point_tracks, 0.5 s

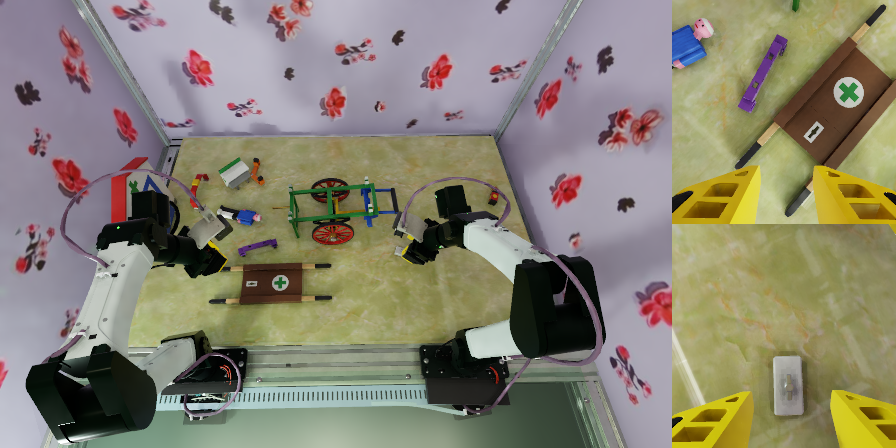R 195 56 876, -43 22 87, 39 -83 40, 45. L -275 72 765, 40 18 90, 69 59 -42, 30. Camera 847, 0 -50 -86
0: (441.2, 236.6, 0.771)
1: (405.4, 255.6, 0.863)
2: (412.7, 234.8, 0.889)
10: (174.7, 249.5, 0.657)
11: (223.8, 261.9, 0.755)
12: (212.2, 248.4, 0.776)

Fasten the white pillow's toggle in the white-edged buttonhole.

0: (448.9, 235.4, 0.775)
1: (411.7, 257.0, 0.861)
2: (417.7, 236.2, 0.891)
10: (173.2, 247.3, 0.652)
11: (221.8, 260.3, 0.751)
12: (208.9, 247.6, 0.772)
